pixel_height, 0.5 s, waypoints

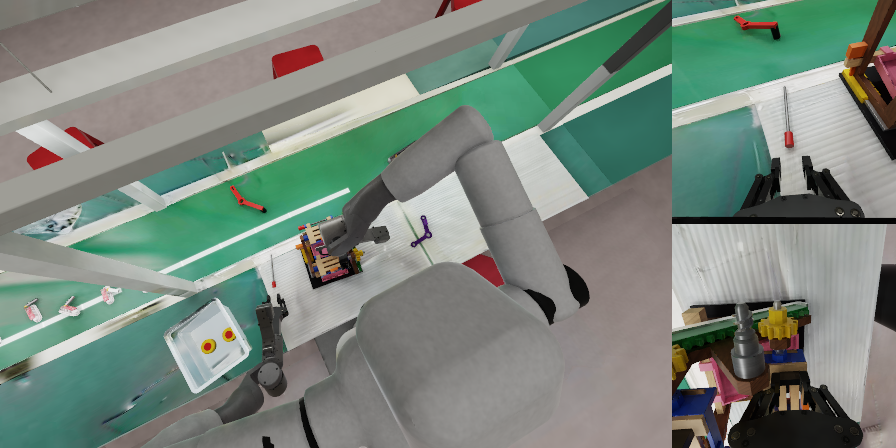R 22 903 159, 7 99 -11, 34 -12 -93, 22. L -198 977 49, -14 53 83, 99 0 17, 25. Camera 1014, 0 96 29, 100 0 0

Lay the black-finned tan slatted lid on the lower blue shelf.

R342260110500500500515 L274298036
